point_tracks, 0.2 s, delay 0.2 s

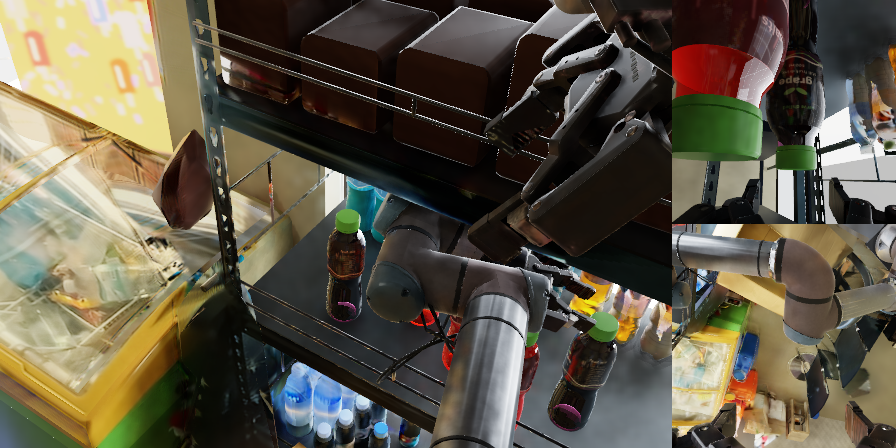R 82 -17 378, -57 51 65, -26 64 -72, 88. L 353 118 983, 89 45 4, 28 -62 74, 59. Camera 965, 0 -77 -63
0: (687.5, 41.8, 0.300)
1: (497.8, 136.9, 0.417)
2: (477.5, 258.9, 0.339)
10: (511.5, 269.7, 0.979)
11: (587.4, 288.4, 1.013)
12: (586.7, 328.2, 0.954)

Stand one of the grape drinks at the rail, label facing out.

10: (525.7, 270.5, 0.984)
11: (601.4, 290.6, 1.015)
12: (600.1, 330.0, 0.957)
